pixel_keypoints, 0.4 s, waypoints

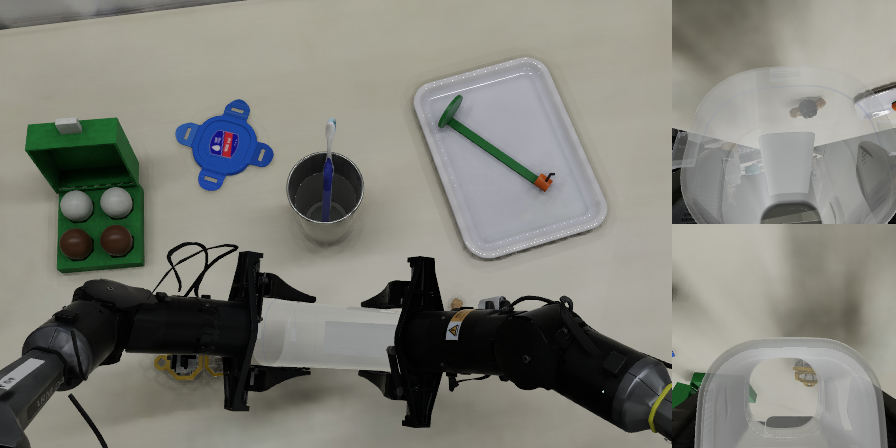R 42 122 785, -58 10 81, -7 98 -17, 64. L -42 122 819, 80 15 57, 7 -98 16, 71. Camera 914, 0 -31 -95

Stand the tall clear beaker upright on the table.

R668677430578584443573765434 L367652498466608502455721512
